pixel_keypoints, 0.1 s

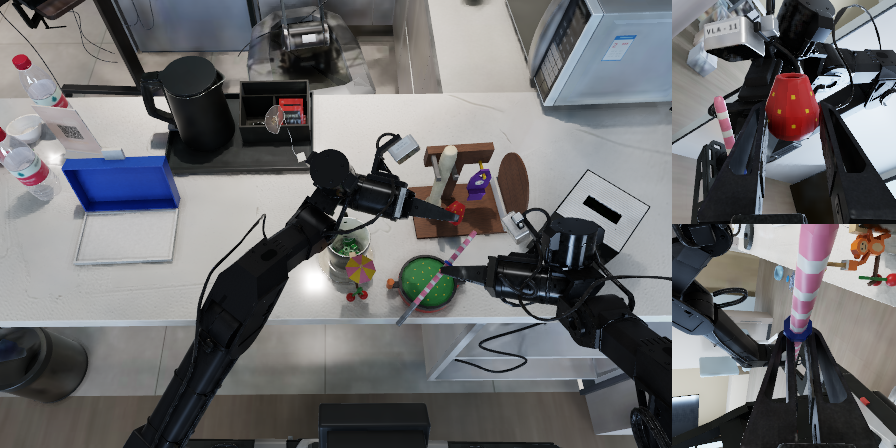R 177 74 743, -90 -9 42, 38 28 88, 7. L 167 -14 703, 94 25 -24, -25 1 -97, 29. Camera 918, 0 -48 -88

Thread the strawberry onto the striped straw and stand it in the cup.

R687586494603571493605573485 L535458500612486503612486497
